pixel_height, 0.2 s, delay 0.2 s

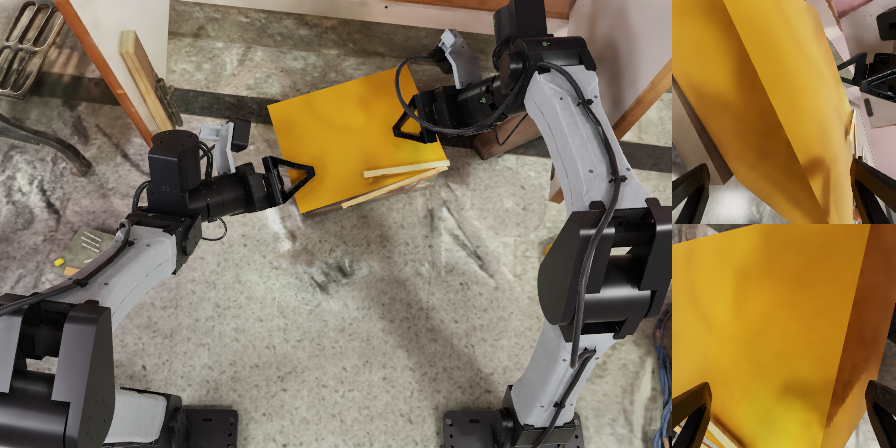R 126 701 433, -61 77 17, 75 50 44, 98. L -74 736 363, 80 39 45, 53 -81 -24, 98. Camera 872, 0 93 36, 100 1 0

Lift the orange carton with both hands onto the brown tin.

R424123175500498501500 L286173140504497502501
